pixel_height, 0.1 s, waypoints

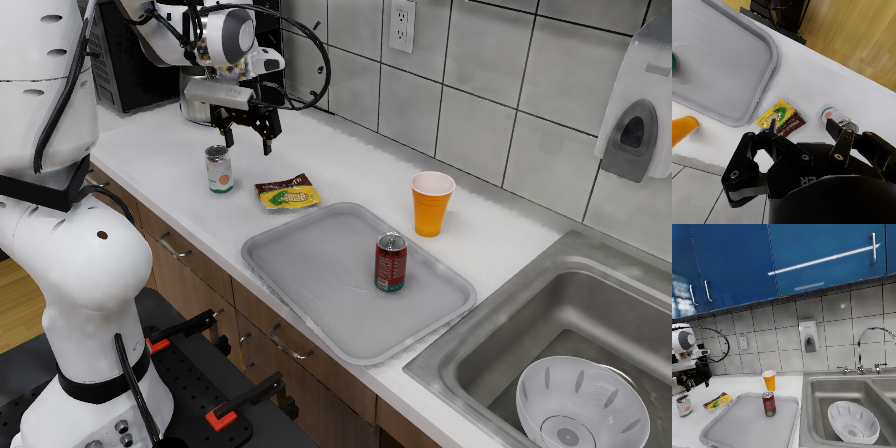R -182 568 1059, 3 100 2, -92 2 39, 88. Camera 724, 0 58 81, 100 0 0

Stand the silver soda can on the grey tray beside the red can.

R225139149497502503499
